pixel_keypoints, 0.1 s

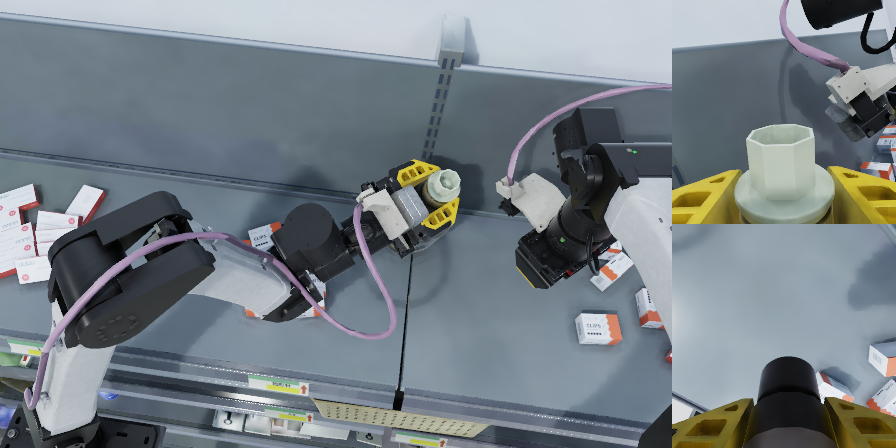R 276 50 732, 4 40 92, 83 -52 19, 35. L 133 -45 712, 86 -51 0, 50 85 -16, 41. Camera 801, 0 -51 -86

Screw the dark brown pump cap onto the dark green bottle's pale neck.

R750499453711554469720537461 L526526505613472510606451499
